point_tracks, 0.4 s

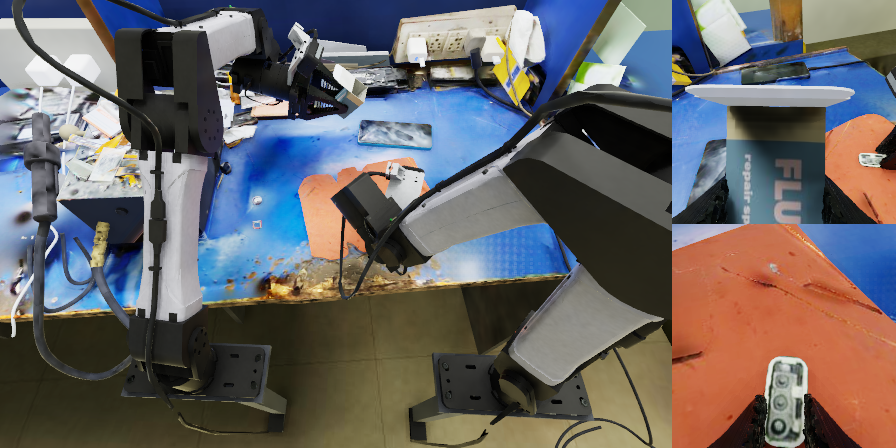R 118 -24 654, 26 -28 93, 95 23 -19, 21. L 13 -224 620, 97 25 7, -20 88 -44, 37. Camera 562, -3 -53 -85
0: (390.8, 229.7, 0.543)
1: (387.1, 208.9, 0.658)
2: (408.2, 213.7, 0.650)
10: (278.3, 81.8, 0.612)
11: (339.9, 112.0, 0.608)
12: (345.8, 89.3, 0.633)

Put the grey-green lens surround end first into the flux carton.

0: (403.5, 192.6, 0.500)
1: (390.2, 188.4, 0.619)
2: (408.1, 195.1, 0.617)
10: (278.3, 81.8, 0.612)
11: (340.1, 111.4, 0.608)
12: (345.7, 89.7, 0.632)
